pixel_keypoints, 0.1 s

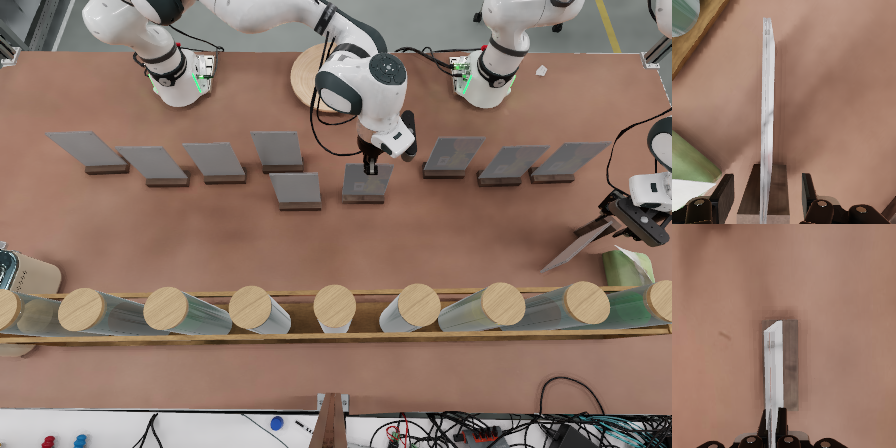R 85 -150 978, -2 38 93, 2 93 -38, 7. L 696 5 929, -3 35 94, -62 -74 25, 52. Camera 1046, 0 -35 -94

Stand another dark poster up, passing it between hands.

R536380502532412502533421505 L811475504762488503783516504
